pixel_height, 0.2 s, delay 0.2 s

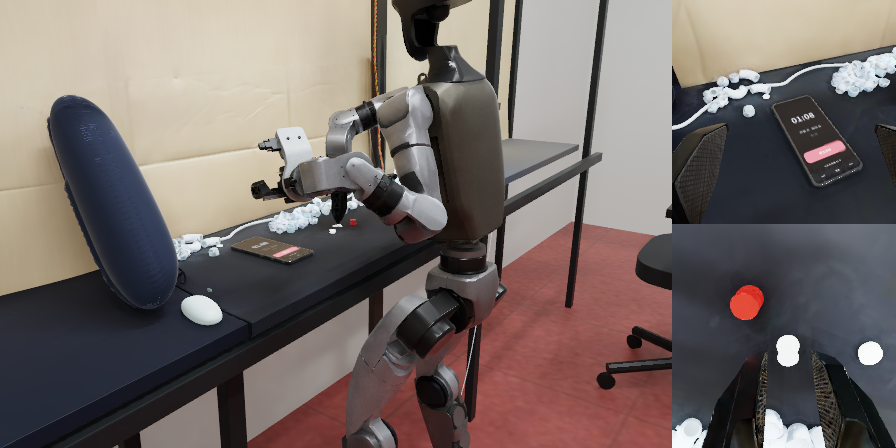R 6 380 1316, 0 100 0, -23 0 -97, 23. L -102 234 1010, -46 29 84, 87 -2 49, 82. Camera 404, 0 29 96, 100 1 0

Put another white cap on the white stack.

R340223010500499500485 L278185170
